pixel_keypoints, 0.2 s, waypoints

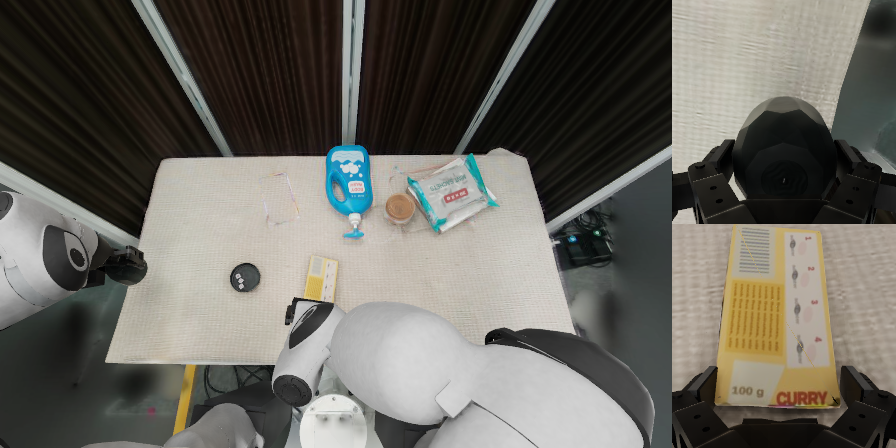R -46 218 877, 9 -19 98, 99 13 -6, 85. L -502 101 783, 0 37 93, -98 16 -6, 69. Camera 908, 0 -37 -93

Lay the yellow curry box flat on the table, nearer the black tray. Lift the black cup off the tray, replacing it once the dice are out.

R473656455457616460501624461 L254542500279567502300561498
